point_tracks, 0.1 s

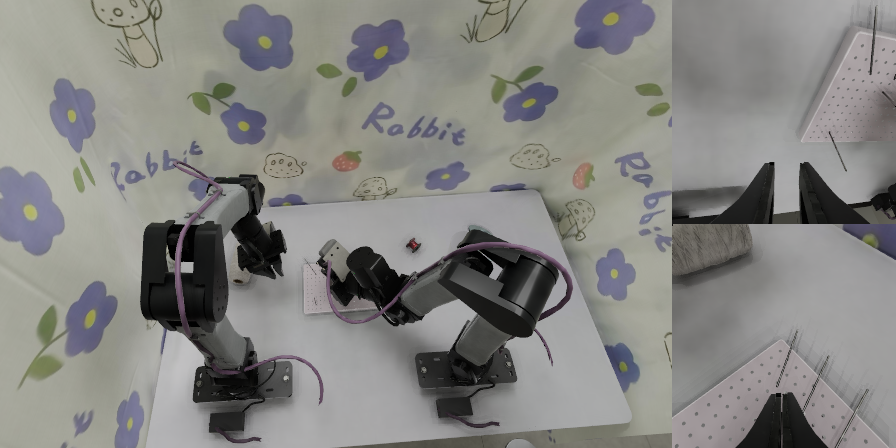R -22 111 909, -66 -13 74, 59 -69 41, 0. L -133 109 876, 30 68 67, 93 -38 -3, 13. Camera 898, -1 -52 -86
0: (363.4, 284.1, 0.820)
1: (323.8, 274.8, 0.905)
2: (329.2, 268.3, 0.913)
10: (253.1, 237.8, 0.796)
11: (283.3, 270.1, 0.876)
12: (269.9, 275.6, 0.877)

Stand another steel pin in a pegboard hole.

0: (363.4, 284.1, 0.820)
1: (323.9, 274.8, 0.905)
2: (329.1, 268.4, 0.913)
10: (254.1, 236.8, 0.797)
11: (283.9, 269.3, 0.878)
12: (270.7, 274.8, 0.878)
